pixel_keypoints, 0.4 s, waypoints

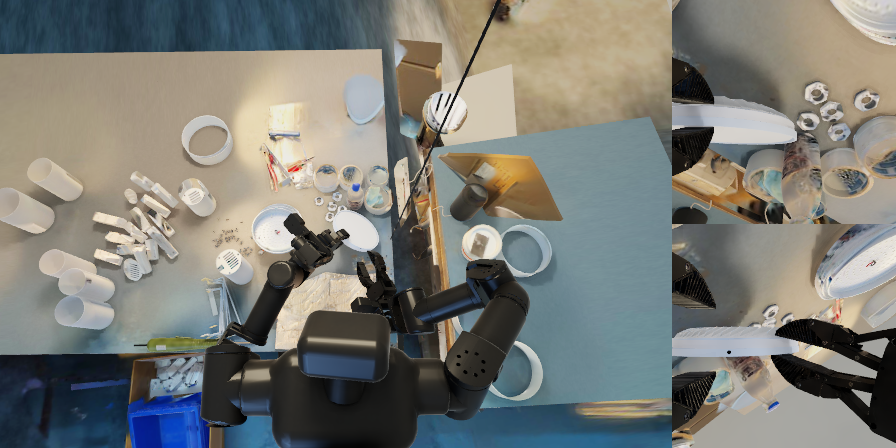R 99 115 1358, -31 -75 59, 49 -66 -58, 56. L 21 47 1354, 42 -12 90, 59 -71 -37, 21. Camera 1434, 0 -31 -95

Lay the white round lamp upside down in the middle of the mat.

R538580520520548521533524516 L490530500508518503505525497
